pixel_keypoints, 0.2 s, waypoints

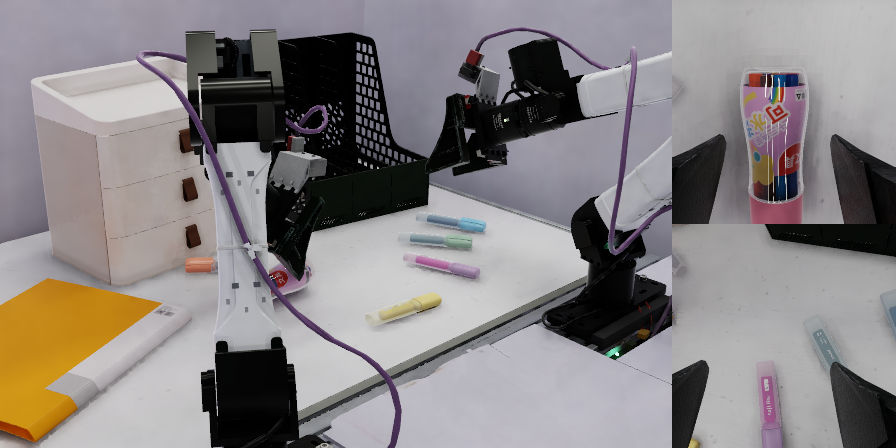R 167 -92 1385, -80 20 57, 58 -1 82, 82. L -78 53 1287, 45 53 72, 73 24 -64, 72. Camera 580, 0 -93 -37

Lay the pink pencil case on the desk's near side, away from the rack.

R678383500 L401510505465587509422561504
